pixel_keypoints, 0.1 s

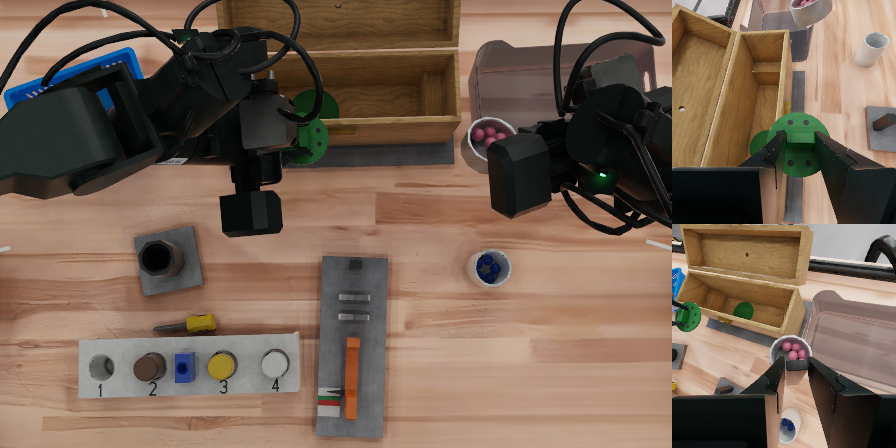R 184 -83 667, -39 -33 86, 91 -31 29, 16. L -39 -86 727, 67 -6 74, 9 100 -1, 22. Camera 858, 0 -11 -99

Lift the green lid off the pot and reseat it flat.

R802399497701353505720348498 L365365500462387500461356500
